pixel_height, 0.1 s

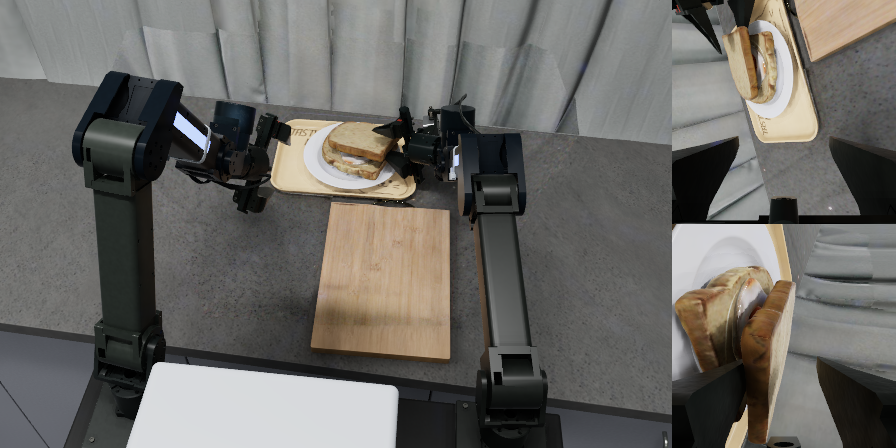R 86 936 1044, -76 31 57, -24 -95 20, 49. L -105 863 896, 37 68 63, -34 73 -59, 83. Camera 1015, 0 75 66, 100 0 0

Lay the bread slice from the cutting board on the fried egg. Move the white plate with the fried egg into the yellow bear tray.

R379141080498500497513 L279167152500500500501
